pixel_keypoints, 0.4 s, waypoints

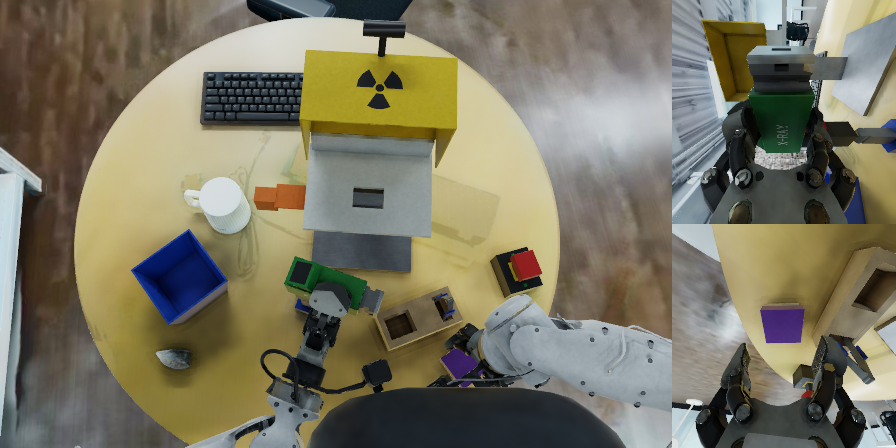R 239 241 919, -7 38 92, -58 -77 27, 90. L -2 112 829, 35 -88 31, 1 34 94, 66. Camera 1030, 0 -33 -94

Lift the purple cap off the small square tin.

R658689508655745506614664507 L471715510499612489499603531
